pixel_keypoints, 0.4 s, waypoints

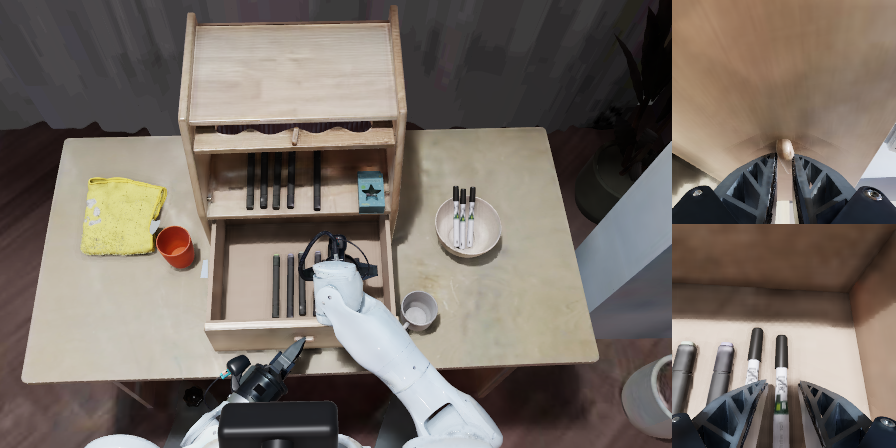R 14 89 1309, 2 -14 99, 100 -6 -3, 22. L -64 235 1205, 60 -65 46, 19 -45 -87, 11. Camera 1272, 2 -45 -89

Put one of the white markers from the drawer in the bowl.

R505584528499568526514567526 L427749500469676504466680496
